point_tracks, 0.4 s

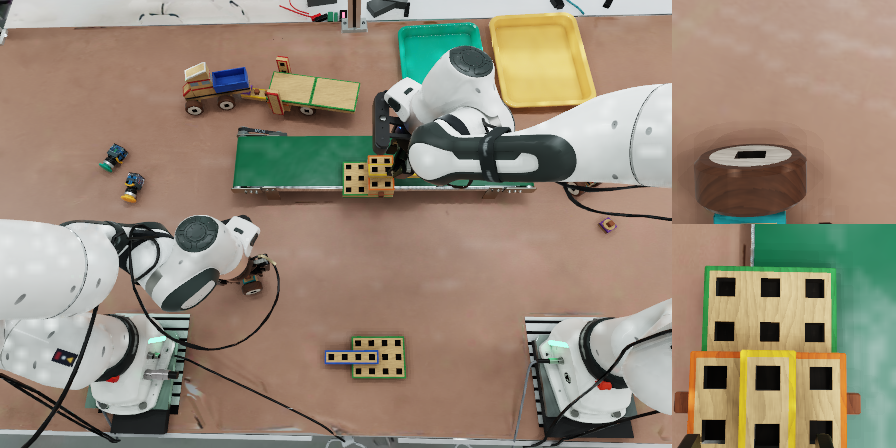R 130 -144 930, -23 30 93, 2 -95 31, 54. L -218 131 997, 4 32 95, 95 -31 6, 56. Camera 1024, -4 -31 -95
0: (412.6, 136.6, 0.819)
1: (392.1, 176.7, 0.919)
2: (391.2, 148.2, 0.941)
10: (235.4, 265.6, 0.884)
11: (263.6, 271.5, 0.999)
12: (234.2, 281.0, 0.995)

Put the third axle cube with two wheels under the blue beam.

0: (412.6, 136.6, 0.819)
1: (392.1, 176.8, 0.918)
2: (391.2, 148.2, 0.941)
10: (234.4, 265.8, 0.884)
11: (262.5, 271.6, 1.000)
12: (233.0, 281.1, 0.995)
